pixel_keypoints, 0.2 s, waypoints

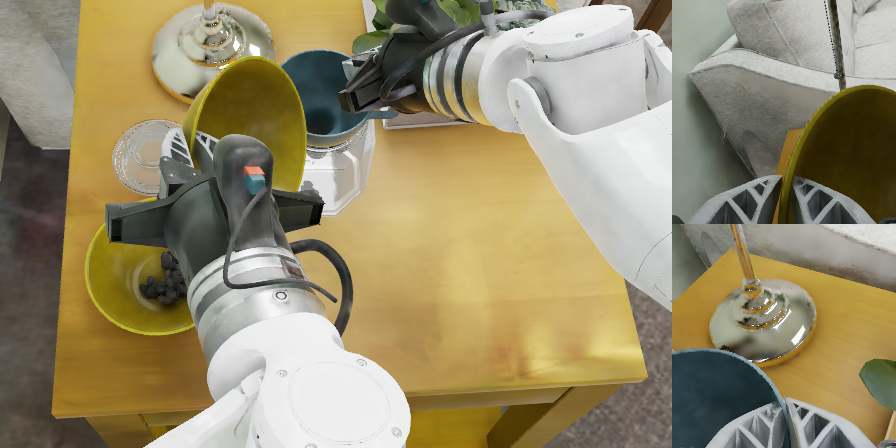R 19 -152 841, -56 -20 80, 78 -46 43, 5. L -112 -60 637, -35 -64 68, 91 -9 39, 4. Camera 835, 6 -44 -89

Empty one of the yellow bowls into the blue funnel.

R597284500511278501526267499 L400574508371419510346423514
